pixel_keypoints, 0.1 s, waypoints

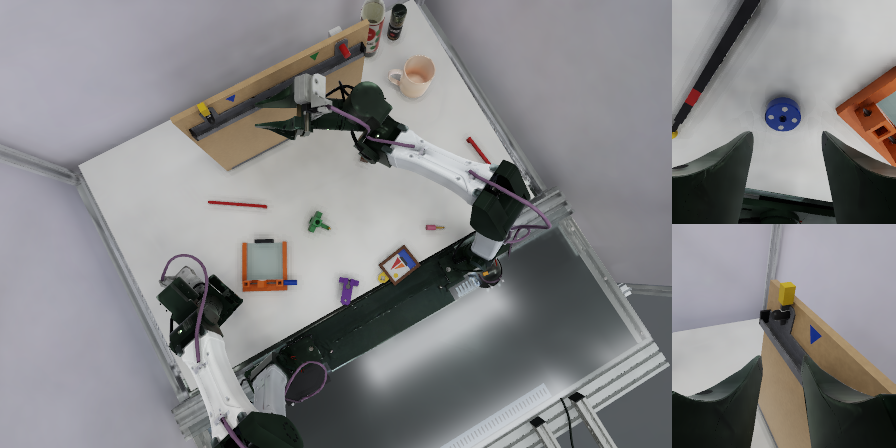R -142 -209 648, -98 0 -20, 1 -100 -6, 32. L -288 216 895, -18 -6 98, 69 -72 8, 58. Camera 958, 1 -12 -99

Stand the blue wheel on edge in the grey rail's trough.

R488343499426360499426314499 L385647506400608505382638505
